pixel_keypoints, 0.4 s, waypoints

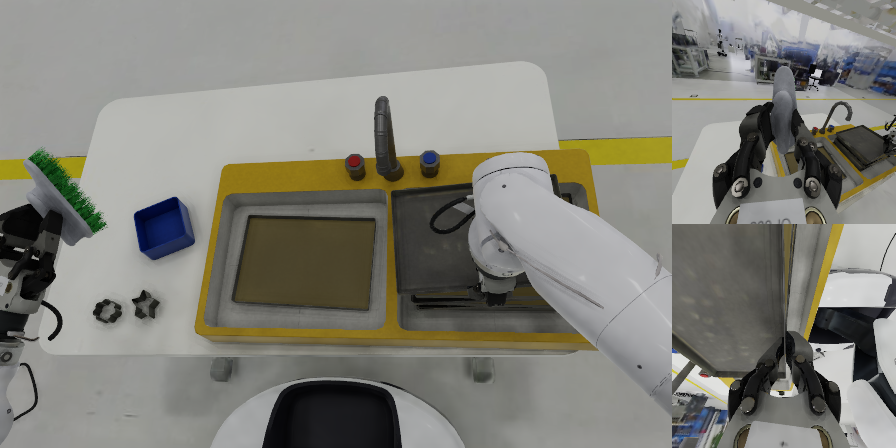R 219 90 734, 16 41 90, 1 91 -42, 2. L -359 -8 626, 32 -94 14, 86 23 -45, 22. Camera 867, -17 -42 -89

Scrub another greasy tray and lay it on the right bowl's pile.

R680557512668591509669608511 L165629498213494506205489493
